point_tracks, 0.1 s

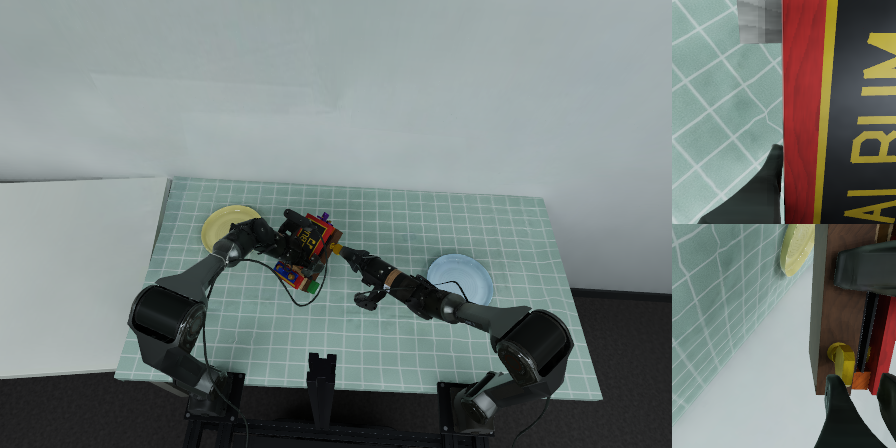R 28 73 943, -72 -39 58, -48 -33 -82, 23. L -73 88 992, 47 31 82, 71 43 -57, 87. Camera 1025, 3 -53 -85
0: (387.1, 277.5, 0.874)
1: (351.6, 256.5, 0.961)
2: (343.5, 251.7, 0.925)
10: (279.3, 246.0, 0.893)
11: (321.7, 268.9, 0.962)
12: (293.7, 248.8, 1.022)

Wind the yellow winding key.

0: (387.6, 279.2, 0.876)
1: (352.1, 258.3, 0.963)
2: (343.5, 253.3, 0.925)
10: (279.3, 246.1, 0.893)
11: (320.0, 267.7, 0.965)
12: (295.3, 250.0, 1.019)
